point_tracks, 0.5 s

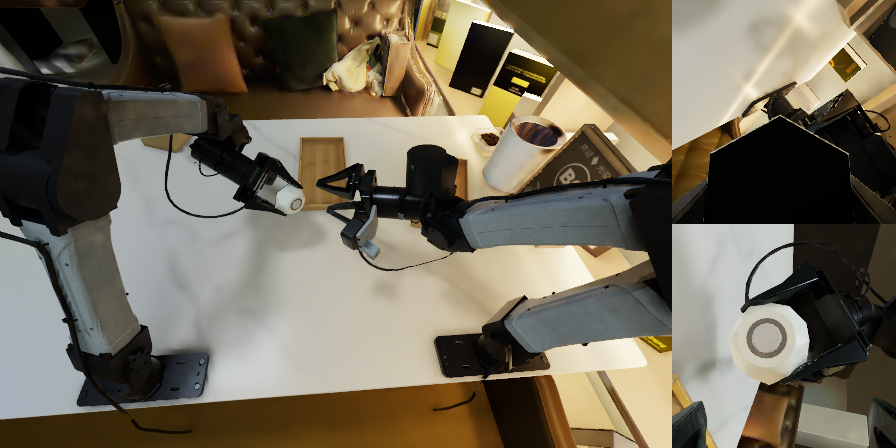R -13 -49 521, -95 -9 30, -20 -54 -82, 79. L -96 -51 552, 84 51 18, 54 -83 -15, 61. Camera 559, 2 -58 -82
0: (393.2, 202.9, 0.485)
1: (334.7, 213.2, 0.561)
2: (323.2, 181.1, 0.481)
10: (234.4, 165.9, 0.531)
11: (298.6, 181.4, 0.546)
12: (278.1, 215.3, 0.559)

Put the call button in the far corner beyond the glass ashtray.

0: (391.5, 206.4, 0.491)
1: (333.4, 219.4, 0.565)
2: (321.6, 186.5, 0.485)
10: (234.3, 166.1, 0.530)
11: (296.9, 184.3, 0.546)
12: (280.2, 212.4, 0.556)
